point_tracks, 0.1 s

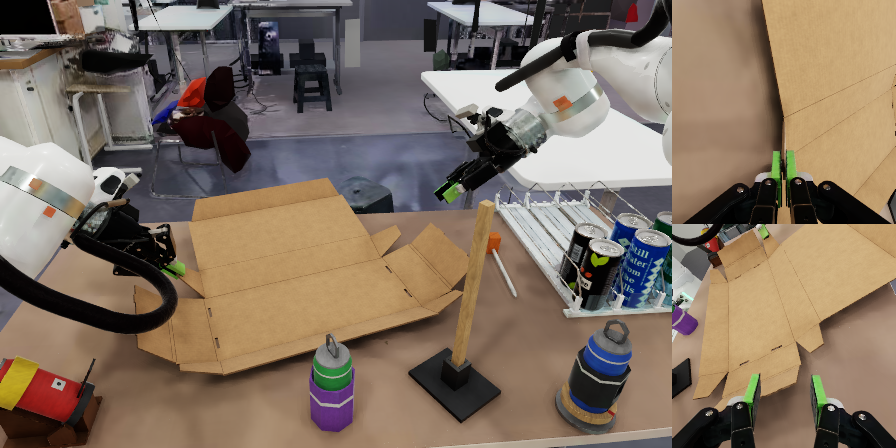R 218 -58 950, -78 62 0, -10 -12 99, 50. L -284 81 842, 55 50 67, 81 -53 -26, 4. Camera 564, 0 -86 -52
0: (491.7, 157.9, 0.950)
1: (450.7, 196.2, 0.915)
2: (439.3, 194.2, 0.985)
10: (118.1, 237.1, 0.761)
11: (180.8, 266.2, 0.839)
12: (171.1, 273.0, 0.845)

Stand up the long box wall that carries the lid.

0: (491.8, 158.0, 0.950)
1: (450.7, 196.3, 0.915)
2: (439.3, 194.2, 0.985)
10: (124.1, 230.3, 0.778)
11: (185.0, 258.3, 0.857)
12: (177.3, 262.7, 0.865)
